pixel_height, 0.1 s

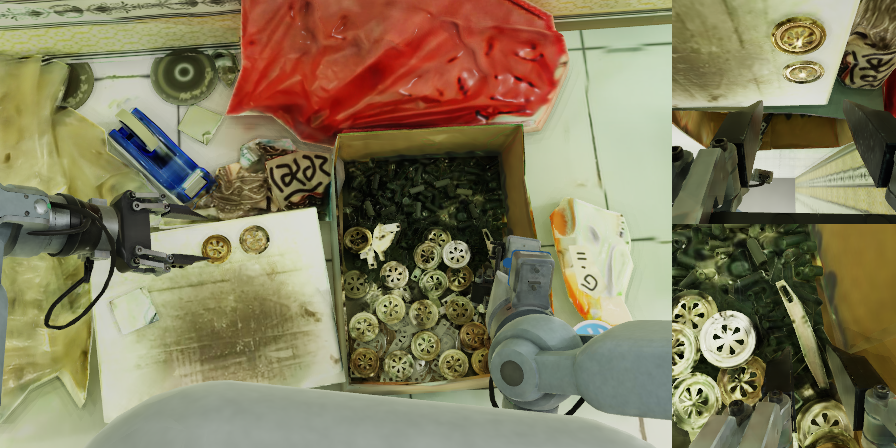R 218 1138 228, 4 87 50, 100 0 -9, 24. L -166 1020 241, 72 69 8, -12 0 99, 49. Camera 1178, 0 97 25, 100 0 0

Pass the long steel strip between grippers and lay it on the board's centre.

R497266035500500500499 L201238159500500500501
